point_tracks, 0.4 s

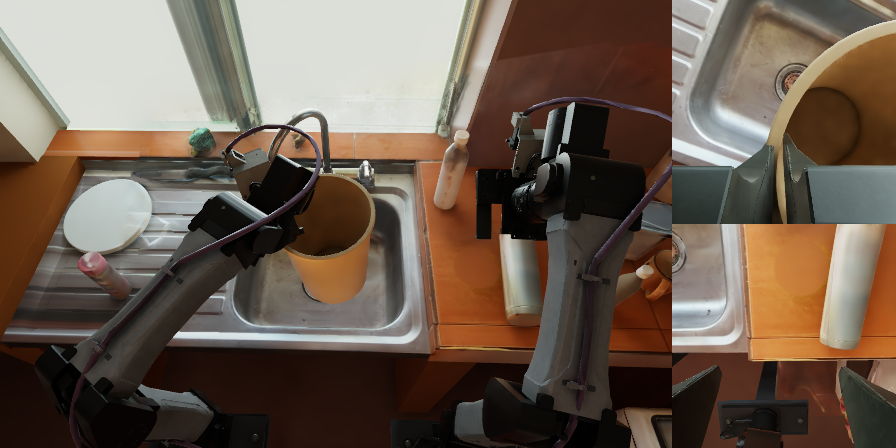R 274 11 644, 6 5 100, 100 3 -6, 87. L -106 9 732, -15 -18 97, 92 -38 7, 4. Camera 872, -2 -56 -83
0: (541.7, 228.0, 0.524)
1: (473.5, 230.1, 0.647)
2: (542.2, 231.8, 0.640)
10: (278.4, 244.2, 0.615)
11: (283.8, 226.4, 0.733)
12: (271.4, 231.5, 0.731)

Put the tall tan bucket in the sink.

0: (541.7, 227.9, 0.524)
1: (473.5, 230.0, 0.647)
2: (542.2, 231.8, 0.640)
10: (300.6, 253.5, 0.683)
11: (298.9, 236.2, 0.800)
12: (289.4, 240.1, 0.798)
